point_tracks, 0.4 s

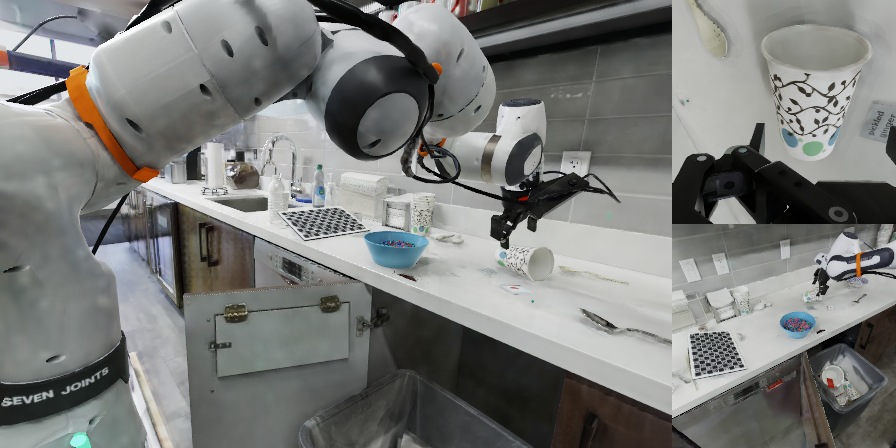R 452 39 818, 29 79 54, -86 46 -21, 88. Camera 290, 3 -98 -21
0: (518.9, 199.4, 0.753)
1: (534.5, 229.4, 0.829)
2: (502.0, 250.0, 0.806)

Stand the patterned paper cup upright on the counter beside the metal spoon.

0: (519.3, 199.2, 0.751)
1: (534.8, 229.3, 0.827)
2: (502.3, 249.9, 0.804)
